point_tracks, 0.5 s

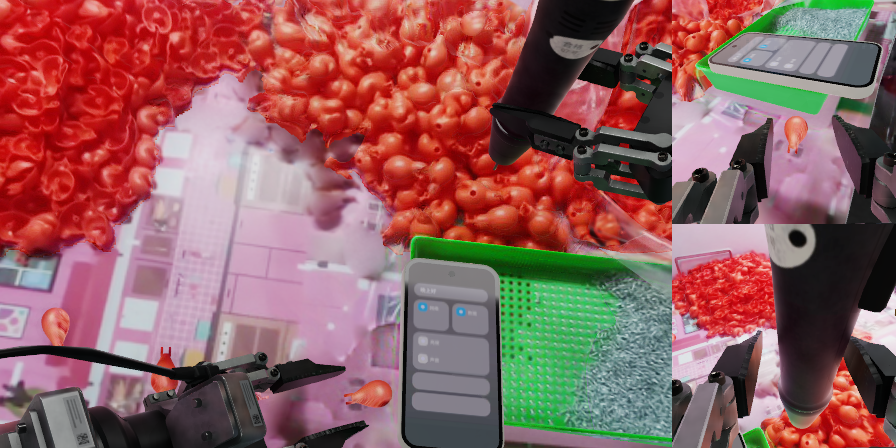R 120 -88 597, -82 -33 48, 53 -74 41, 52. L 6 126 671, 80 -10 60, 38 85 -36, 38. Camera 704, 10 -42 -90
0: (715.8, 139.5, 0.540)
1: (498.9, 125.4, 0.582)
2: (550.3, 48.3, 0.612)
10: (194.8, 439.9, 0.599)
11: (359.5, 438.7, 0.660)
12: (328.6, 363.5, 0.681)

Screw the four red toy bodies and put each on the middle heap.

0: (717.7, 137.1, 0.541)
1: (520.3, 94.1, 0.594)
2: (534.6, 72.9, 0.602)
10: (194.3, 439.9, 0.600)
11: (358.5, 438.2, 0.661)
12: (328.0, 363.8, 0.682)
